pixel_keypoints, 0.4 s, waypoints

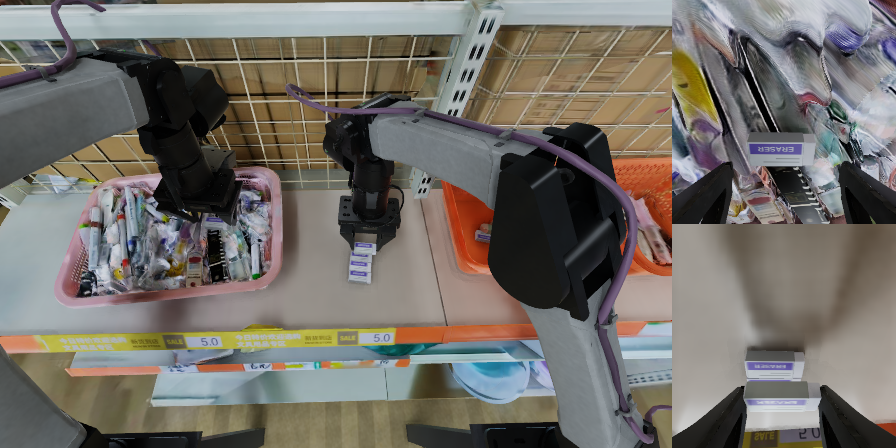R 55 38 577, 0 73 69, 100 5 -5, 41. L -208 -10 520, -1 57 82, 100 8 -4, 62. Camera 554, 0 -53 -85

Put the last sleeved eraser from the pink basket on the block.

R533453502513530498540532499 L346412481401490488351484489
